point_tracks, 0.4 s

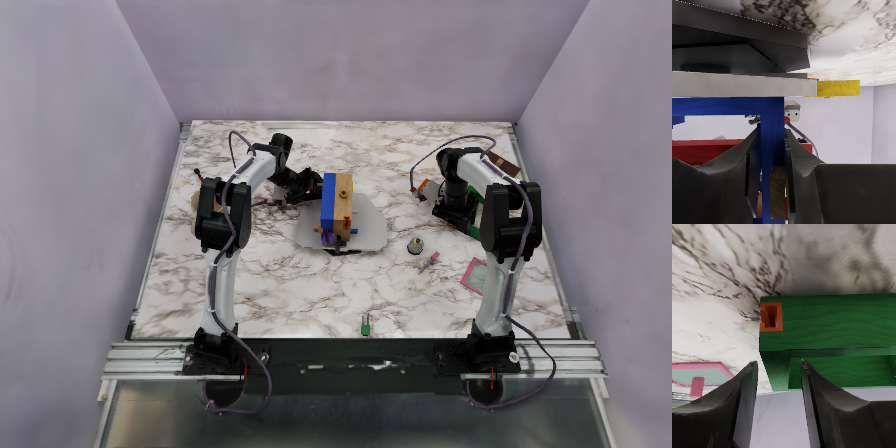R 373 4 1061, 22 59 78, 54 -74 41, 35. L -23 -87 1062, 69 38 61, 4 -87 49, 16. Camera 951, 1 -50 -87
0: (469.1, 198.4, 0.968)
1: (462.7, 232.6, 1.050)
2: (470.3, 218.3, 1.073)
10: (296.2, 174.4, 0.988)
11: (328.3, 188.5, 1.071)
12: (327.7, 199.0, 1.053)

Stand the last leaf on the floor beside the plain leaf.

0: (468.8, 199.1, 0.971)
1: (462.7, 233.5, 1.052)
2: (470.2, 219.1, 1.076)
10: (296.2, 174.4, 0.988)
11: (328.2, 190.8, 1.067)
12: (327.8, 196.6, 1.057)
